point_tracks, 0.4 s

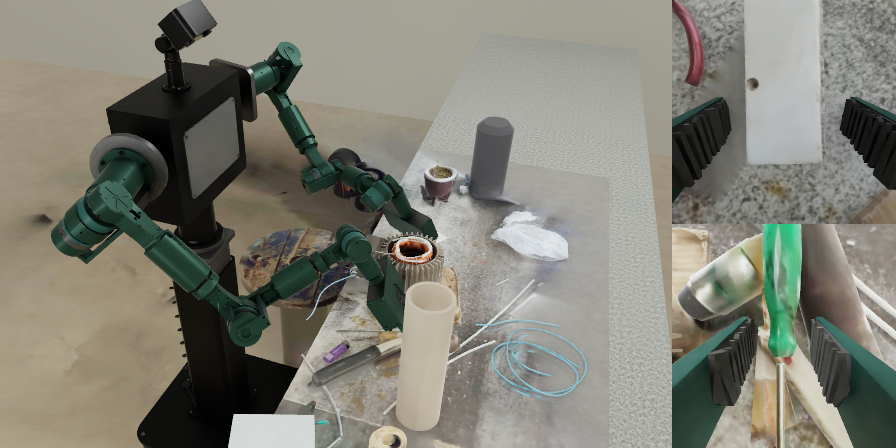R 177 248 1470, 51 75 43, -13 56 -82, 37. L 246 60 1801, 35 55 76, 67 41 -61, 76. Camera 1086, 0 -83 -56
0: (386.5, 293.3, 1.419)
1: (410.8, 320.4, 1.493)
2: (410.2, 337.0, 1.447)
10: (409.6, 222.0, 1.711)
11: (433.1, 252.0, 1.772)
12: (408.3, 237.8, 1.831)

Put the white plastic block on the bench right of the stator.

0: (386.4, 293.1, 1.419)
1: (410.8, 321.4, 1.490)
2: (410.2, 335.6, 1.450)
10: (409.7, 222.1, 1.710)
11: (432.1, 251.5, 1.774)
12: (409.2, 238.3, 1.828)
